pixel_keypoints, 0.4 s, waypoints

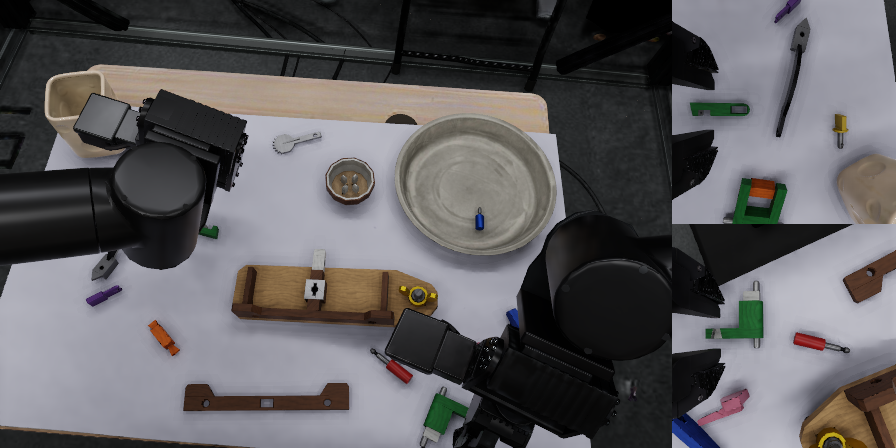R 167 227 657, -1 41 91, 44 -82 38, 32. L -199 -12 758, -25 33 91, 27 -88 39, 42. Camera 759, 0 -41 -91

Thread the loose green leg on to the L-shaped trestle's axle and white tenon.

R657766540624808536637754532 L359437500366462499351515501
